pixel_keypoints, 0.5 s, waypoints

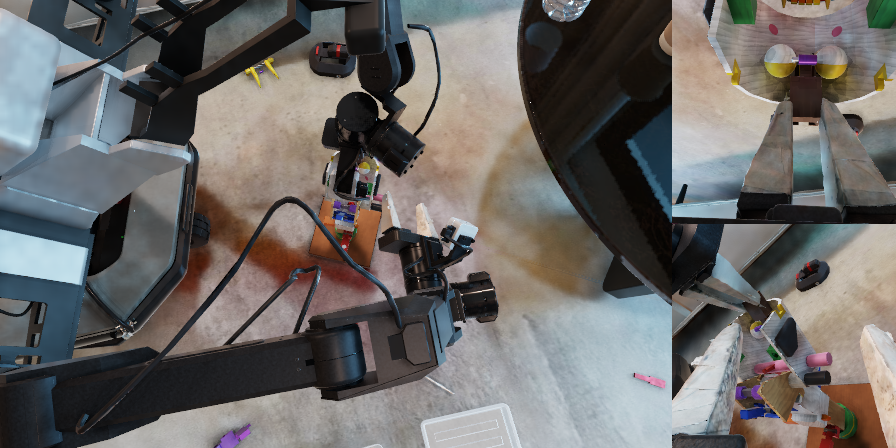R 115 -31 765, -11 -90 42, 79 18 58, 69. L 37 -130 805, 7 11 99, -97 -20 9, 19. Camera 987, 0 -33 -94

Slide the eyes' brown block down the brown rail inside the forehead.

R581573500548464498587480502 L518370519515398515526401517
